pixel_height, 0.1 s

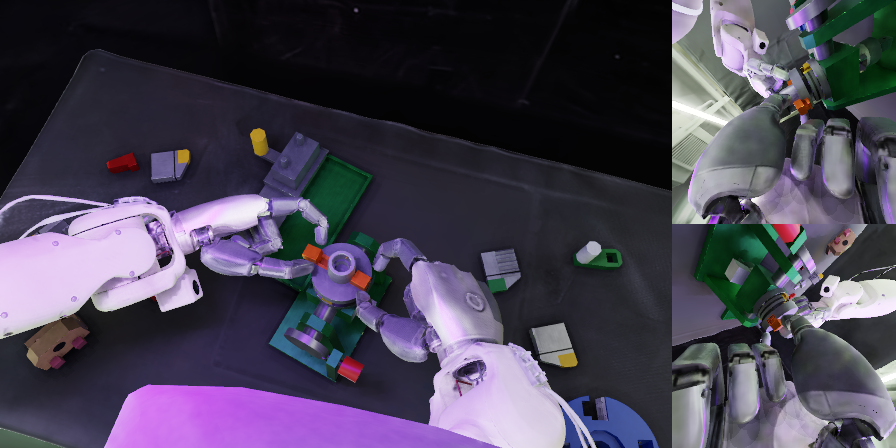R 42 625 195, -62 70 36, -51 -1 -86, 30, tips -45 -74 199, -41 -110 199, -21 -75 99, -2 -79 92, 15 -87 82. L -28 624 231, 87 25 -42, 36 25 90, 30, tips -46 78 197, -45 116 198, -20 75 102, 0 77 96, 19 83 84. Camera 796, 0 92 40, 100 0 0

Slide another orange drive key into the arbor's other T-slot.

R372283171500500500502t500500500i500501500l500500500 L309251171500499500502t500500500m500500500r500500500
